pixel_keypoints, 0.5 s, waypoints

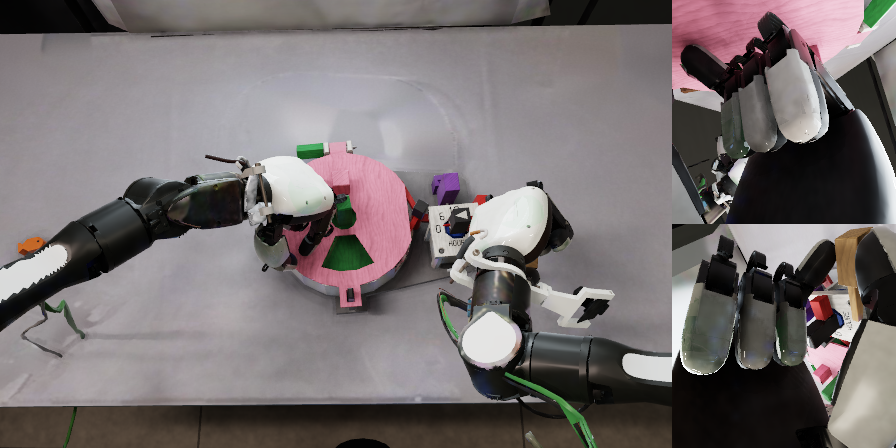R 244 47 766, 23 27 93, -14 96 -25, 14, tips 32 89 71, 37 52 75, 25 72 2, 41 69 -11, 56 66 -23. L -49 44 808, 38 82 42, 70 -56 45, 9, tips 29 -91 71, 31 -60 76, 11 -76 7, 25 -76 -5, 41 -76 -18. Camera 856, -3 -33 -94

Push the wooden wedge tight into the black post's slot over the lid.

R630554501632568500632591505t500500500i500500500 L425435500470542499457558501t500500500i500500500
